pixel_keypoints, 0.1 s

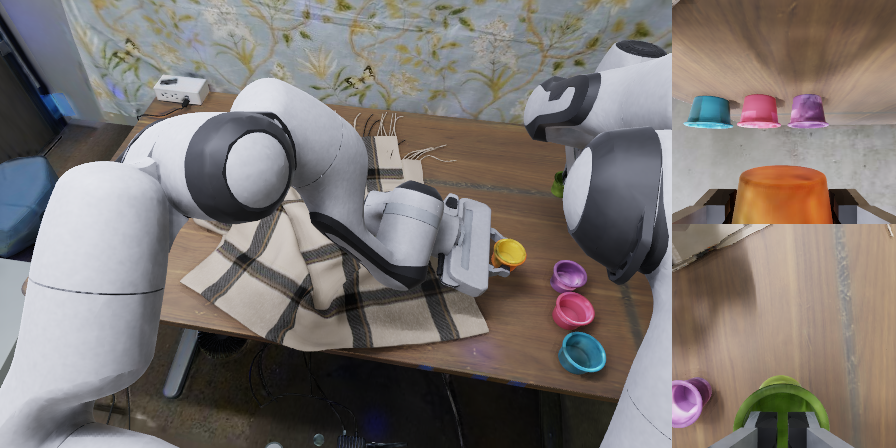R 469 -93 869, 4 61 79, 25 -78 58, 6. L 322 63 828, 95 32 3, 24 -77 59, 51. Camera 807, 0 -60 -80

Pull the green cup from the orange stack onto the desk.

R759348547733430533731402552 L608518500666528498666569502
